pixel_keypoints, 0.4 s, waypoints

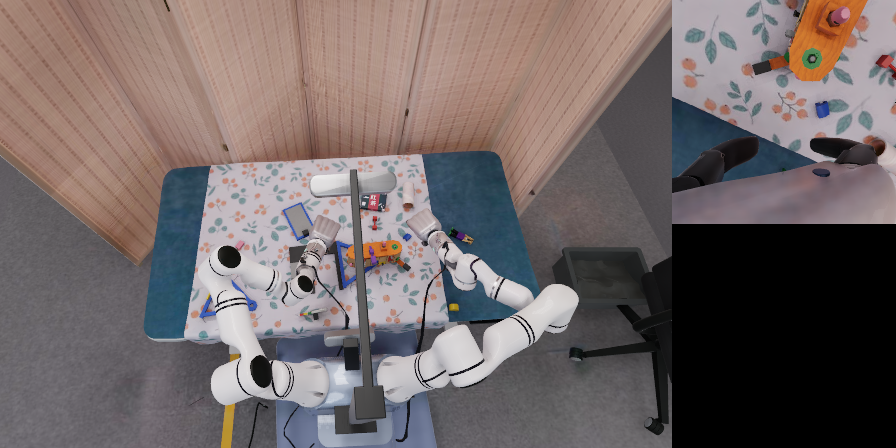R 274 39 1301, 2 46 89, -50 -77 40, 43, tips -9 93 126, -21 128 150, -26 82 95, -39 82 75, -56 86 66. L -20 58 1294, 31 46 83, 35 -87 35, 33, tips 16 92 117, 38 128 140, 39 81 90, 54 82 79, 65 87 60. Camera 1359, -2 -46 -89

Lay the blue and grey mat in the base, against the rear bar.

R589492500589530498577505501t500500499i500499500 L463494524483503521480528518t500500499i500500500r500500500
